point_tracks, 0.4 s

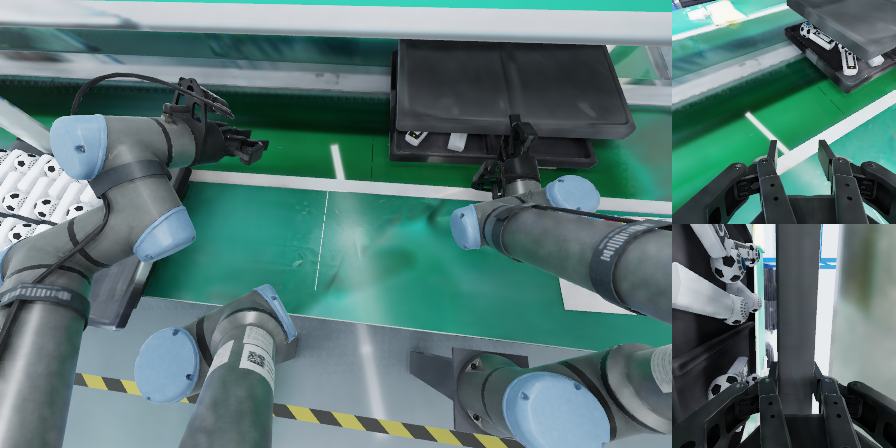R 420 -239 699, 9 -93 36, -6 -37 -93, 34. L -169 -176 607, 45 -28 85, 81 53 -26, 44. Camera 735, -6 -36 -93
0: (517.4, 167.4, 0.655)
1: (505.3, 132.2, 0.724)
2: (516.6, 116.7, 0.674)
10: (207.8, 142.4, 0.506)
11: (266.6, 146.9, 0.599)
12: (244.0, 133.0, 0.615)

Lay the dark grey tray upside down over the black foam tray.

0: (503.9, 180.9, 0.707)
1: (496.2, 143.5, 0.763)
2: (499.8, 138.5, 0.744)
10: (207.8, 142.3, 0.505)
11: (266.6, 146.8, 0.599)
12: (244.0, 133.0, 0.615)
